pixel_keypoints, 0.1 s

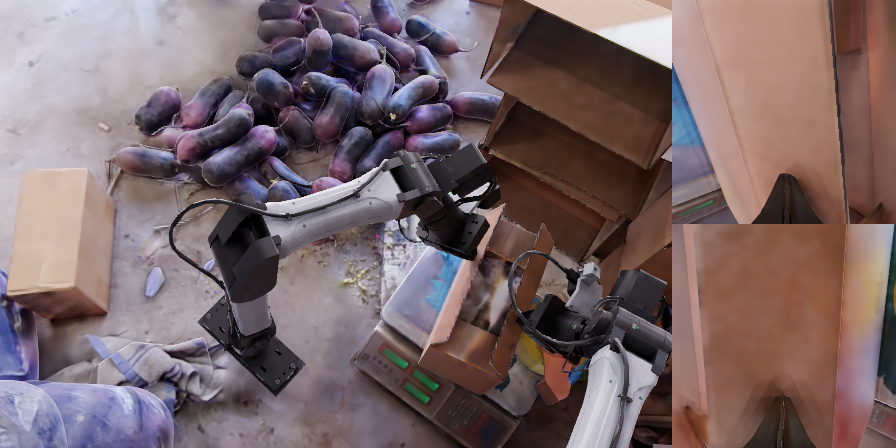R 300 151 937, -38 -5 92, 75 56 34, 0. L 224 48 978, 54 52 66, 65 25 -72, 0. Camera 1213, 0 -42 -91

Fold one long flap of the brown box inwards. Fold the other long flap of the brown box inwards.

R727665522668635519676645519 L619502512653559511643554511
